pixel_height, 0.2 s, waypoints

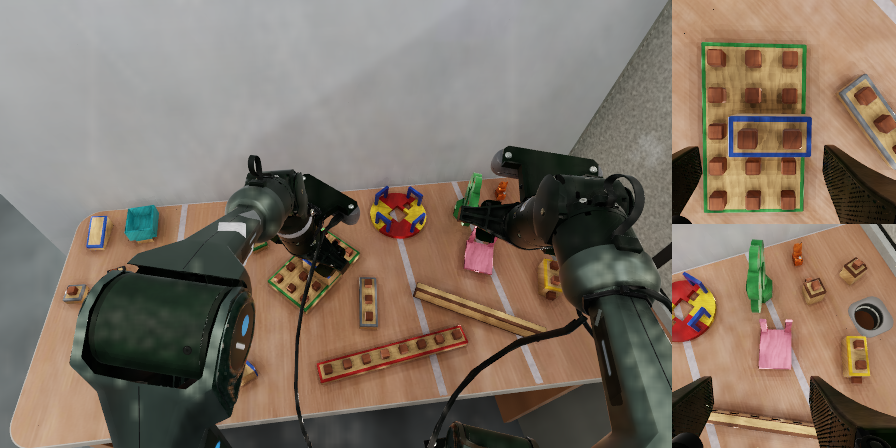R 252 458 329, 13 85 51, 97 0 -25, 60. L -39 576 360, 17 97 18, 78 -2 -62, 78. Camera 657, 0 80 60, 100 0 0

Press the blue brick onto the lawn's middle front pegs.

R510230199500500500499 L315257078500501500498
